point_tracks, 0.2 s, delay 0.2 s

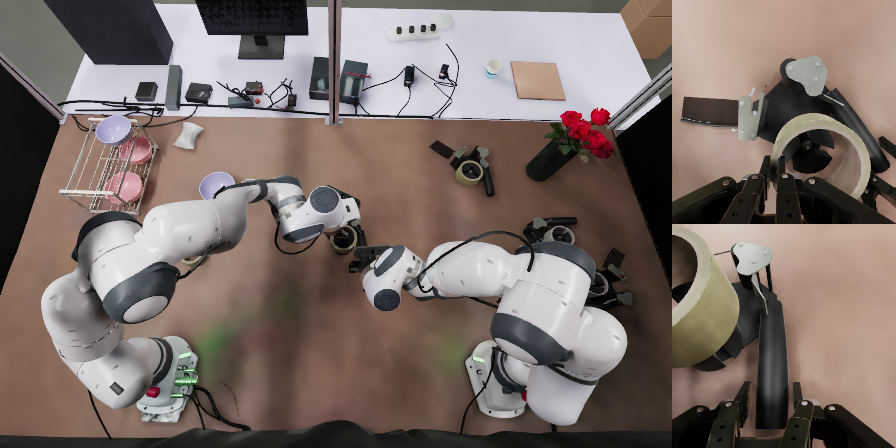R 107 129 1198, -7 -20 98, 100 -8 5, 42. L -11 27 1138, 6 25 97, 89 43 -16, 9. Camera 1182, 1 -38 -92
0: (371.2, 270.8, 1.081)
1: (357.0, 260.3, 1.197)
2: (374.0, 258.8, 1.200)
10: (330.2, 223.1, 1.022)
11: (336.5, 233.7, 1.136)
12: (329.0, 230.0, 1.140)

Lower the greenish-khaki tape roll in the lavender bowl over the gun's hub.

10: (329.4, 225.9, 1.037)
11: (334.5, 235.5, 1.151)
12: (329.4, 233.0, 1.155)
